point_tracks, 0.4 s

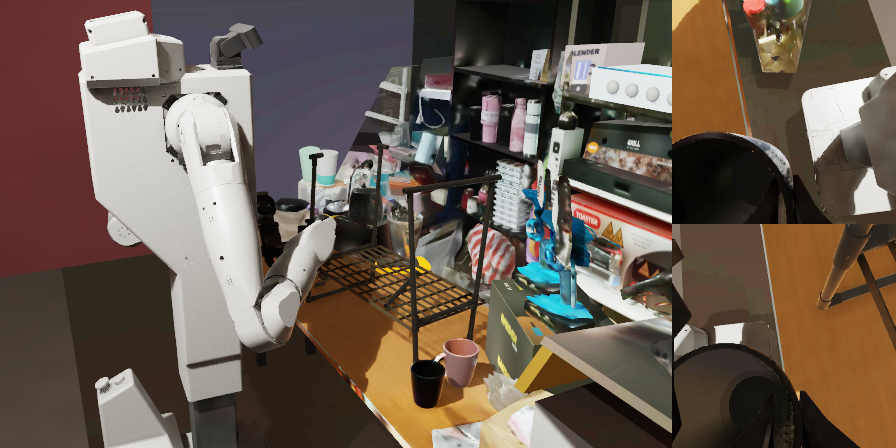R -92 141 1898, -25 59 77, 95 0 31, 15. L -165 150 1868, 21 95 -23, -97 17 -18, 9. Camera 946, 0 -94 -34
0: (313.4, 249.2, 1.806)
1: (298.4, 272.4, 1.893)
2: (310.2, 272.1, 1.904)
10: (270.5, 236.5, 1.896)
11: (273.4, 277.4, 1.866)
12: (283.3, 275.5, 1.871)

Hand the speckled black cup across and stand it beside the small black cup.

0: (313.6, 249.4, 1.807)
1: (301.1, 272.6, 1.896)
2: (307.8, 272.4, 1.902)
10: (270.2, 236.4, 1.895)
11: (270.0, 277.7, 1.863)
12: (285.2, 275.0, 1.871)
